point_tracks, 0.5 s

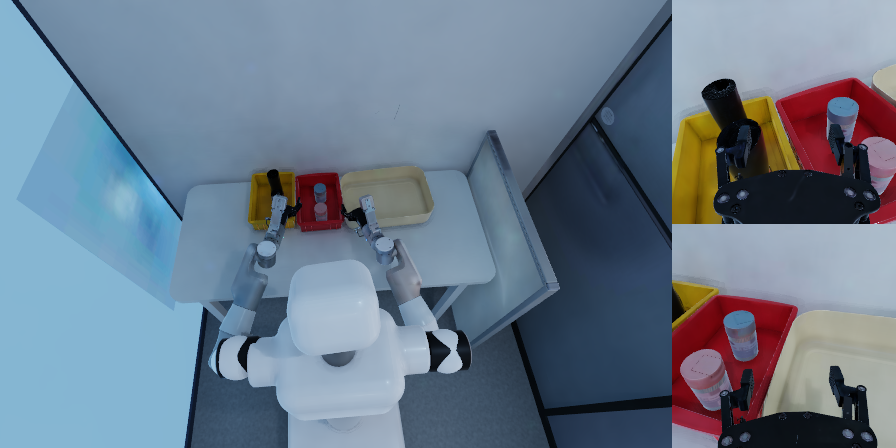R 65 -73 1313, -37 -65 67, 92 -35 17, 70. L -175 -91 1274, 18 -75 63, 97 22 -1, 70. Camera 1220, -2 -51 -86
0: (367.0, 225.3, 1.233)
1: (342.3, 208.7, 1.305)
2: (364.1, 200.5, 1.321)
10: (278.6, 223.9, 1.198)
11: (300.0, 201.9, 1.273)
12: (276.0, 196.3, 1.275)

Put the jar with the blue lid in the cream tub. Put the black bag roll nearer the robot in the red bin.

0: (348.1, 211.0, 1.249)
1: (325.3, 199.9, 1.334)
2: (346.8, 191.9, 1.351)
10: (273.7, 219.8, 1.179)
11: (292.7, 198.9, 1.267)
12: (268.0, 196.8, 1.268)
